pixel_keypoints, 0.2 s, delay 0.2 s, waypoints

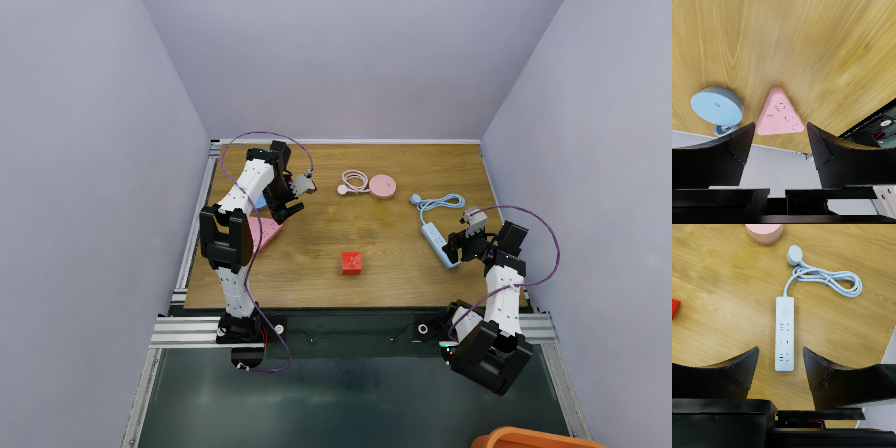R 371 60 941, -36 -36 86, 90 -38 22, 69. L -192 -40 984, 11 45 89, 41 79 -45, 80. Camera 955, 1 -49 -87

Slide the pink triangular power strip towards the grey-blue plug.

done
